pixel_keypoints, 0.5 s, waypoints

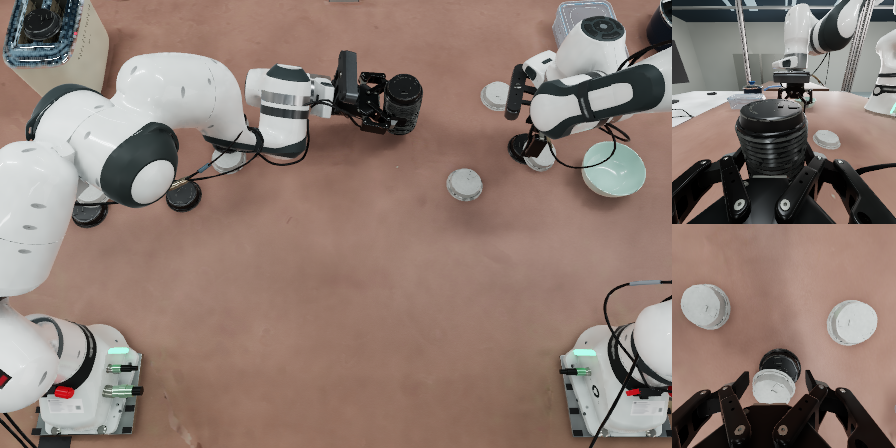R 448 -198 1133, 1 36 93, 26 -90 35, 89. L 156 -268 1101, 98 7 20, 1 93 -36, 84. Camera 1034, -1 -36 -93

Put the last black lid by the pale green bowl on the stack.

R713333506690409504696347507 L517315500569351502567299498
